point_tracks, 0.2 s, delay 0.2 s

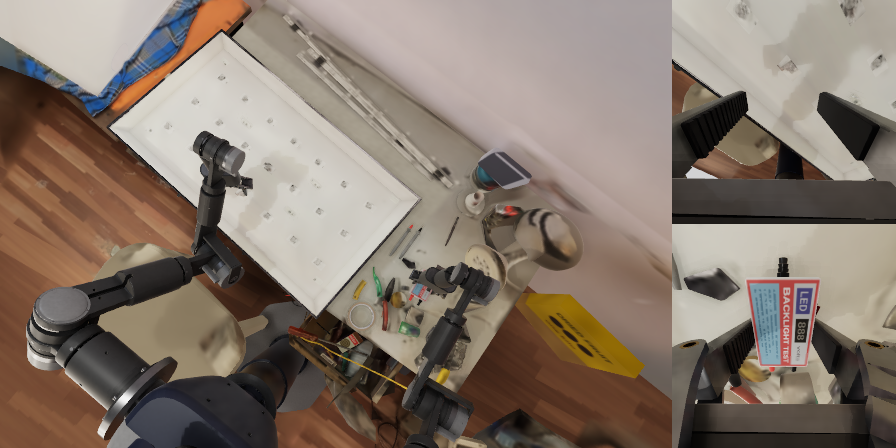R 280 199 1284, -4 24 97, 86 51 -9, 56. L -314 -93 1215, -6 26 96, 100 -5 7, 74. Camera 1317, 0 -18 -98
0: (434.0, 282.5, 1.168)
1: (413.1, 279.9, 1.288)
2: (433.9, 292.3, 1.281)
10: (224.1, 178.7, 1.099)
11: (248.1, 192.5, 1.219)
12: (216.6, 193.8, 1.212)

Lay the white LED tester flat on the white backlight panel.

0: (435.8, 282.1, 1.141)
1: (419.9, 283.1, 1.259)
2: (429.5, 289.1, 1.256)
10: (229.9, 180.2, 1.084)
11: (254.3, 193.3, 1.203)
12: (222.7, 197.1, 1.196)
